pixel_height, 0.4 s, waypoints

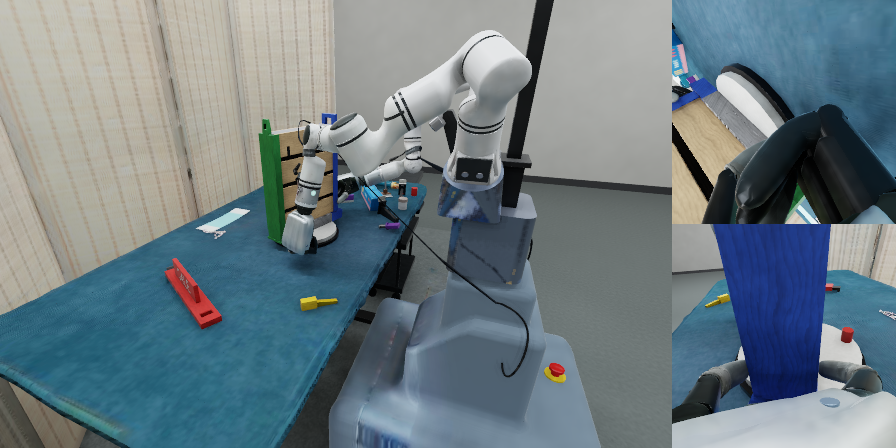R -22 399 1122, -48 26 -84, -86 5 51, 60, tips -4 84 135, -14 135 153, -15 87 76, -34 79 72, -51 80 66. L -91 450 898, 6 62 78, -47 71 -53, 5, tips 0 96 114, 21 108 145, 21 87 84, 37 78 73, 54 80 67. Camera 486, 0 40 92, 100 1 0

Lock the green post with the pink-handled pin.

R330199088500500500495t500500500i500500500 L304242037500500500499r500500500
